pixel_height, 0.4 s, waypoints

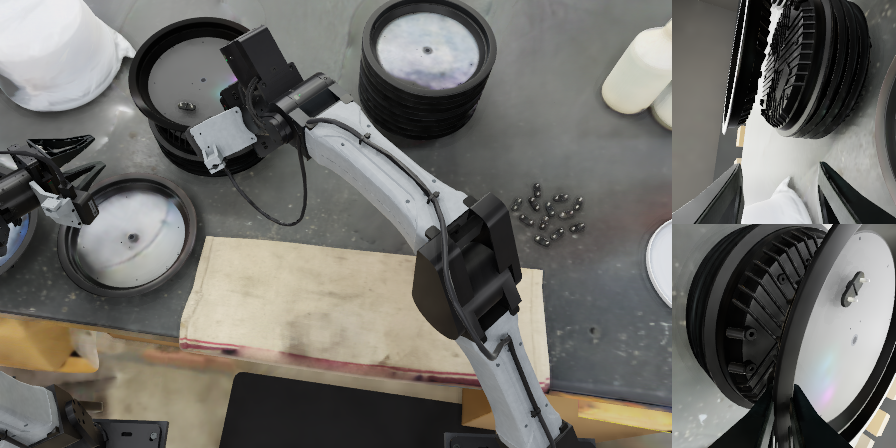R -126 682 496, -43 74 51, -48 -67 57, 10. L -346 703 437, 67 22 71, 6 94 -34, 45. Camera 840, 2 91 42, 100 -2 0

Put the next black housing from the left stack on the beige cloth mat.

R242113164501500500490 L093154134497500498501
